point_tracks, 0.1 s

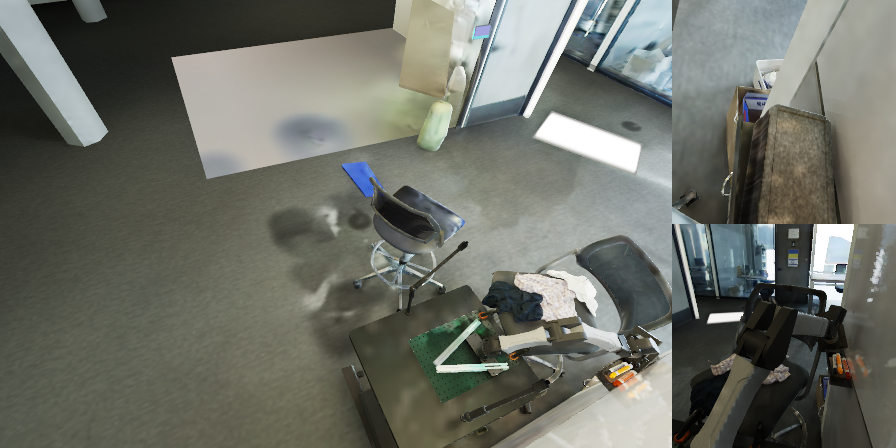R 1325 600 1471, 82 24 52, 36 48 -80, 62. Camera 1658, 0 -65 -76
0: (624.4, 358.1, 1.408)
1: (624.5, 351.7, 1.504)
2: (644.6, 366.7, 1.438)

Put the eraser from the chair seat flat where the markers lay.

0: (625.3, 358.0, 1.407)
1: (626.1, 351.4, 1.500)
2: (646.7, 366.5, 1.432)
